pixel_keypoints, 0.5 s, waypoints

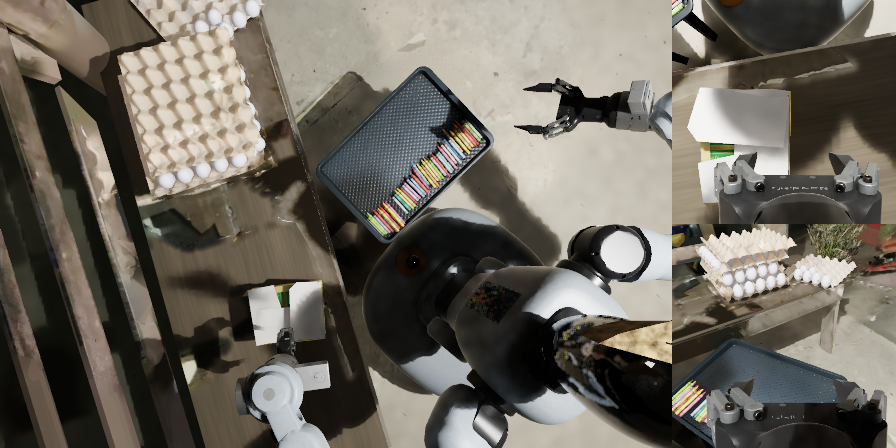R 414 -259 1012, -80 -17 58, 25 -96 7, 85. L -99 290 1029, 1 6 100, 11 99 -6, 80. Camera 1242, 0 -5 -100

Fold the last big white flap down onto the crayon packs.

R743330500678363500689293500 L436784445446787452442719451
